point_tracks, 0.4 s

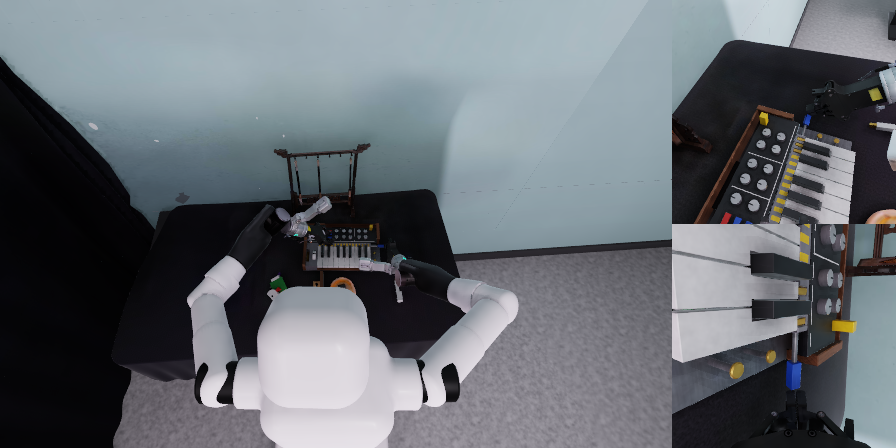R 206 89 1415, -16 -35 92, 0 -94 -35, 1. L -25 47 1331, 68 20 70, 32 78 -54, 29. Camera 1257, -1 -57 -82
0: (397.0, 259.5, 1.304)
1: (387.3, 248.7, 1.419)
2: (387.6, 243.8, 1.411)
10: (306.0, 230.2, 1.247)
11: (331.5, 241.6, 1.318)
12: (327.5, 231.2, 1.345)

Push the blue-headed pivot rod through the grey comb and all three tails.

0: (391.9, 259.4, 1.304)
1: (382.6, 248.7, 1.419)
2: (382.8, 243.7, 1.411)
10: (306.0, 230.3, 1.247)
11: (331.6, 241.6, 1.318)
12: (327.4, 231.2, 1.345)
